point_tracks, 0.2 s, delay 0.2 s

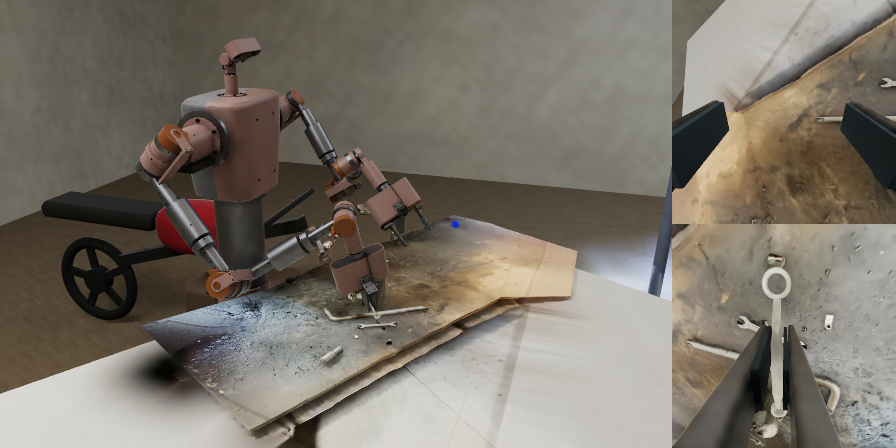R 91 217 1647, 24 85 46, -90 38 -23, 8. L 232 30 1785, 55 81 -22, -84 53 -14, 78. Camera 865, 0 -94 -34
0: (360.1, 268.1, 1.591)
1: (374.7, 302.9, 1.650)
2: (365.6, 307.1, 1.643)
10: (392.5, 201.3, 1.811)
11: (402.1, 243.4, 1.778)
12: (429.8, 225.4, 1.792)

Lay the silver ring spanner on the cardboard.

0: (377.6, 267.0, 1.601)
1: (392.1, 301.1, 1.660)
2: (385.6, 304.4, 1.656)
10: (392.5, 201.2, 1.811)
11: (402.0, 243.3, 1.778)
12: (429.7, 225.4, 1.791)
